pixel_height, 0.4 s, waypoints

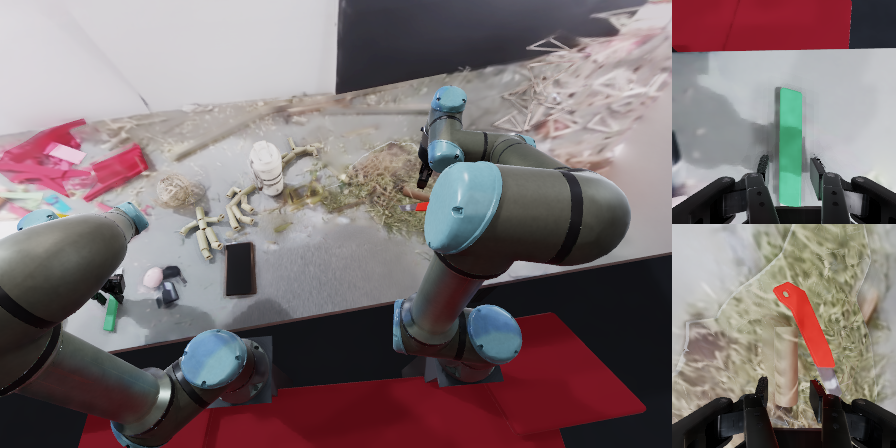R 250 883 643, 0 100 0, -35 0 -94, 43. L -645 962 301, 3 97 -25, -99 0 -14, 43. Camera 982, -1 87 49, 100 2 0

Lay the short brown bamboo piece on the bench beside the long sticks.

R419189048500498500499 L095291094500500500501
